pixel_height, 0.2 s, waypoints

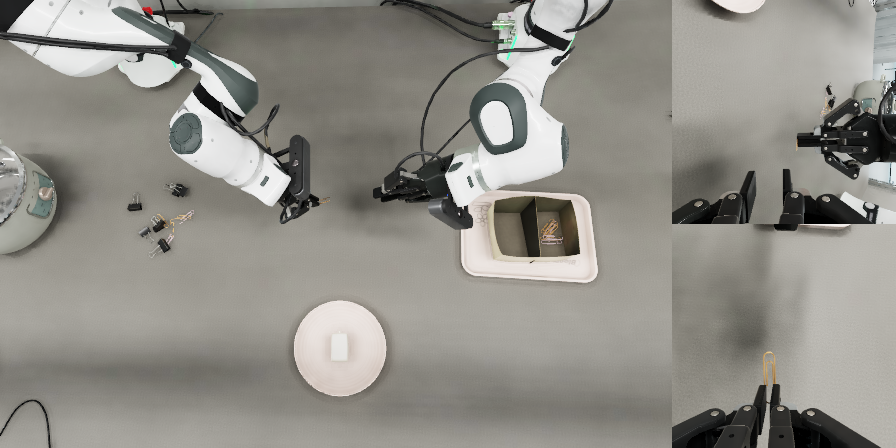R -93 911 380, 50 87 2, 2 1 -100, 8. L 59 857 370, -80 60 3, -60 -80 1, 27. Camera 1035, -4 94 34, 100 4 0

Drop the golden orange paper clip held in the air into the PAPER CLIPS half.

R326204132500503494492 L372198167499498502499
